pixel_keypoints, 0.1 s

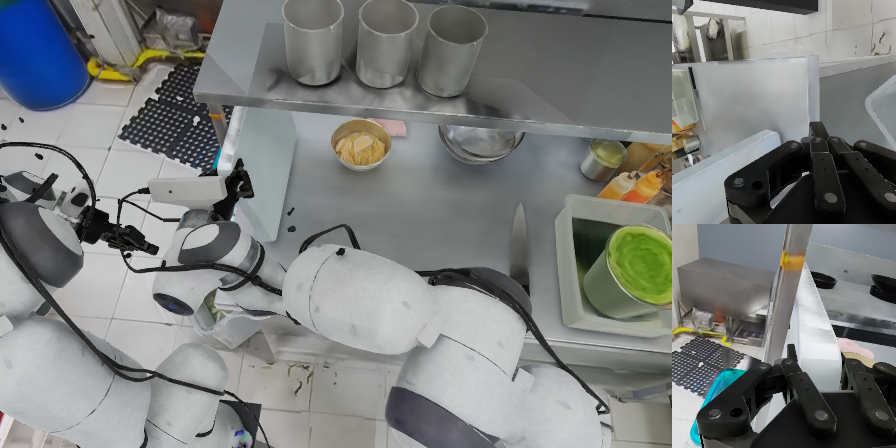R -219 -122 933, 10 -73 67, 99 -2 -17, 35. L -423 59 1031, 73 41 55, -67 23 71, 0. Camera 1083, 2 -48 -88

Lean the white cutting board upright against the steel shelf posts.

R380476512374419516417415510 L265507500315541503320537498
